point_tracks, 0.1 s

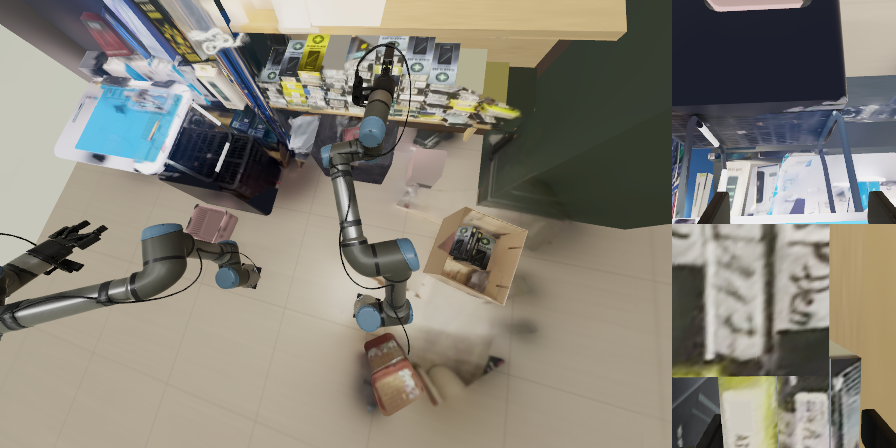R 180 -552 630, 23 -95 23, -12 -26 -96, 84. L -963 0 758, 25 -68 68, -97 -21 15, 87. Camera 1184, -13 -20 -97
0: (383.6, 87.3, 0.603)
1: (387.6, 75.2, 0.680)
2: (392.4, 40.8, 0.580)
10: (59.8, 246.9, 0.676)
11: (87.0, 221.3, 0.766)
12: (107.7, 227.0, 0.750)

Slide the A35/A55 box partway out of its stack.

0: (383.5, 87.3, 0.604)
1: (387.7, 74.2, 0.678)
2: (392.0, 43.2, 0.588)
